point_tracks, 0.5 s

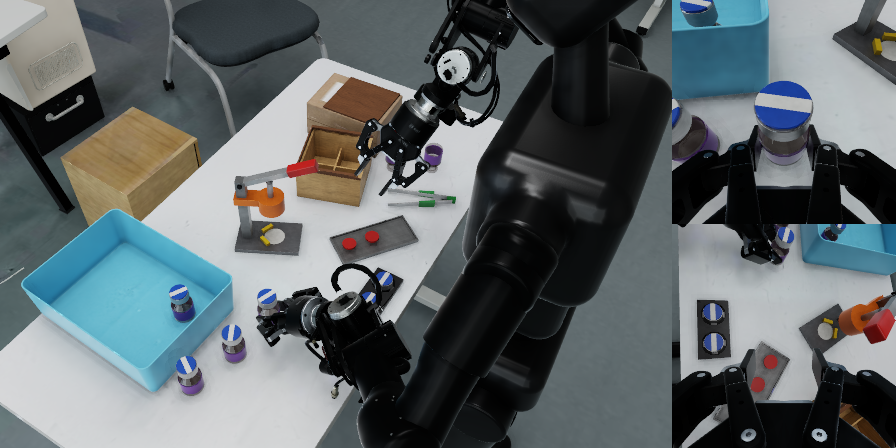R 66 -80 1203, -52 70 48, -75 -65 13, 56. L -124 168 1223, -59 5 81, 65 -56 51, 42. Camera 1068, 1 -66 -75
0: (408.7, 131.1, 1.145)
1: (386.9, 194.1, 1.198)
2: (356.1, 168.0, 1.208)
10: (304.9, 317.2, 1.126)
11: (281.7, 302.7, 1.239)
12: (258.4, 323.5, 1.208)

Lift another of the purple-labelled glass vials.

0: (408.6, 131.2, 1.145)
1: (386.9, 194.2, 1.198)
2: (355.9, 167.9, 1.208)
10: (333.8, 276.7, 1.133)
11: (321.7, 252.3, 1.245)
12: (311.6, 253.7, 1.240)
